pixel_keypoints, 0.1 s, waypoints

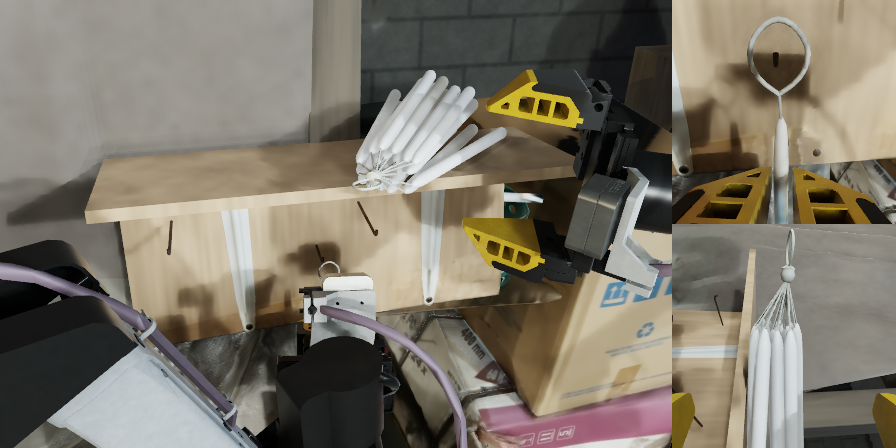R 114 -39 489, -98 -14 10, 8 -88 -46, 90. L -7 99 645, -9 -49 87, 100 -3 9, 9. Camera 478, 0 -89 -45

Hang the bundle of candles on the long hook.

R815452499635511497661315504 L506786499506651499481652500
